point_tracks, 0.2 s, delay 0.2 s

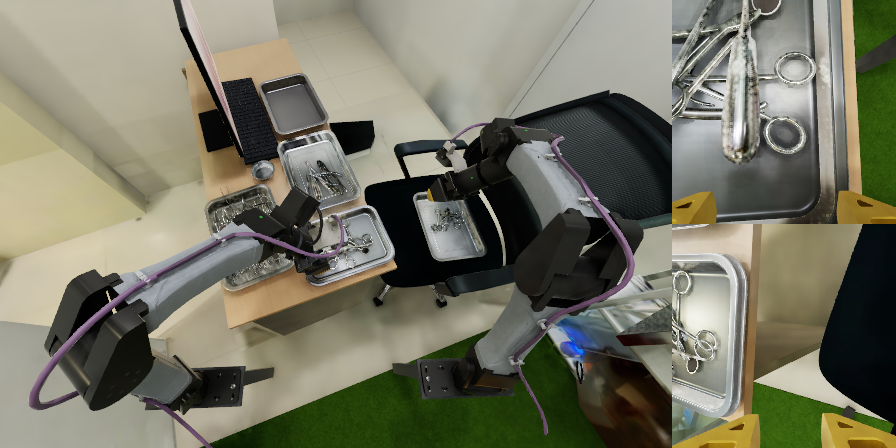R 256 -74 699, -53 27 80, 80 -15 58, 21. L -34 76 672, 45 31 84, 30 83 -47, 46. Camera 736, 0 -45 -89
0: (478.8, 176.7, 0.603)
1: (429.8, 196.4, 0.687)
2: (439.2, 195.0, 0.711)
10: (294.3, 242.3, 0.572)
11: (326.0, 266.6, 0.657)
12: (318.7, 243.1, 0.688)

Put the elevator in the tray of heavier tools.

0: (484.1, 174.8, 0.582)
1: (431.8, 193.9, 0.664)
2: (441.0, 192.6, 0.689)
10: (297.3, 239.8, 0.572)
11: (328.9, 263.1, 0.659)
12: (322.0, 239.0, 0.688)
